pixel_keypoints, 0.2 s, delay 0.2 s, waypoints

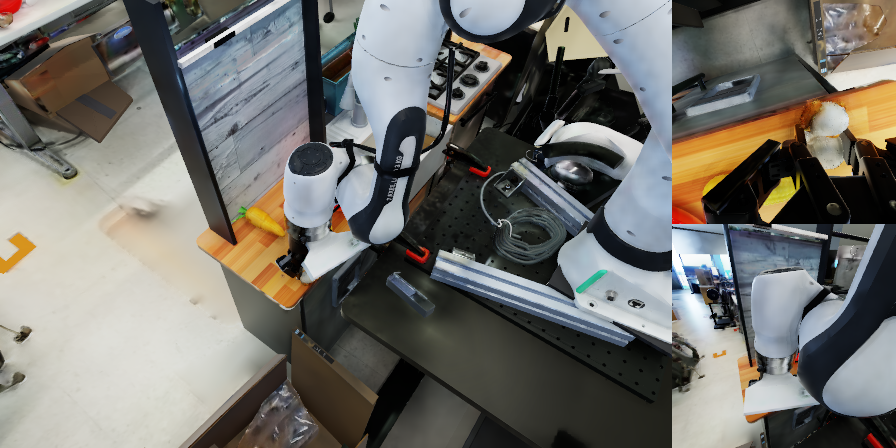R -65 97 1001, -8 58 81, -78 47 -42, 34. Camera 877, 1 -60 -80

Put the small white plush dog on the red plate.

R471508473473553469466560483
